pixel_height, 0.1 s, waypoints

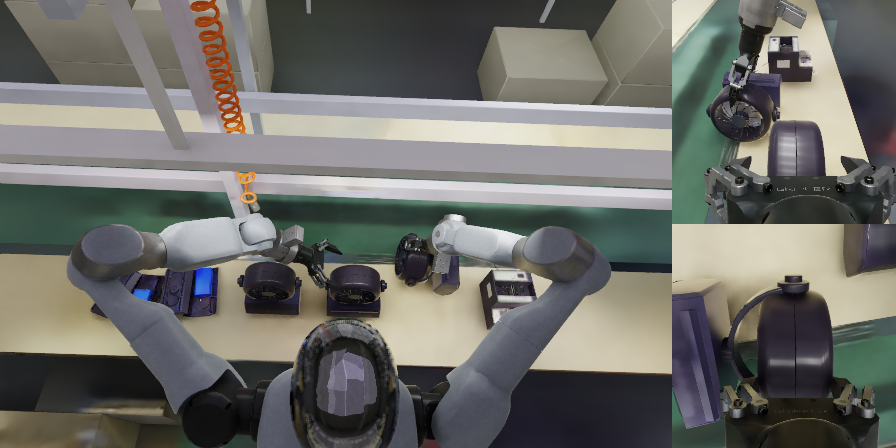R 297 1206 620, -12 93 35, -98 -17 12, 79. L 43 1083 490, 76 65 -1, -2 0 -100, 101. Camera 1341, 2 86 51, 100 -2 0

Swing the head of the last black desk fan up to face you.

R421242196502493493460 L342270259500500500501
